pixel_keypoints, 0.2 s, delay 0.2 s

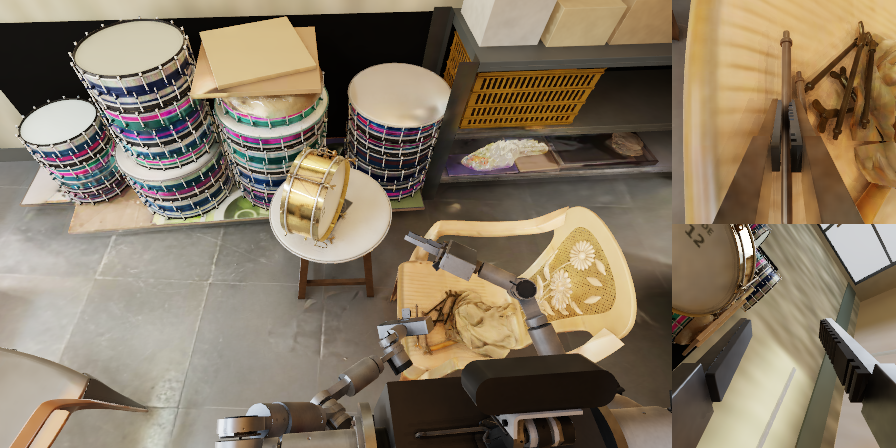R 204 36 1033, -87 -41 26, -35 16 -92, 43. L 285 337 1349, 46 3 89, 87 -22 -44, 5. Camera 1328, 1 -58 -81

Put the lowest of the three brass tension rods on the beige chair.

R617548500577516503573524496 L570654503581642505578643501
